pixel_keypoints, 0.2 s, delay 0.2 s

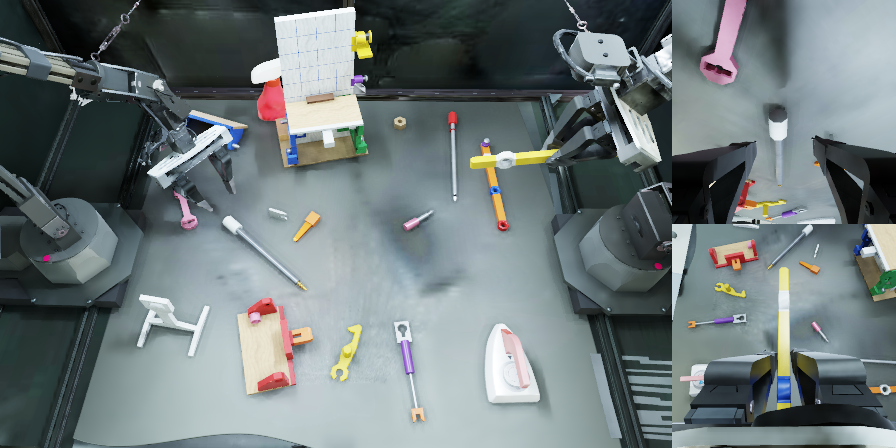R 274 -88 641, -58 42 69, 3 -84 54, 10. L -213 -47 920, 36 74 57, 67 -63 39, 45. Camera 810, -1 -54 -84

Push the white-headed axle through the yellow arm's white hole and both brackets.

R808311497715405501712387493 L348383498397447498367483495
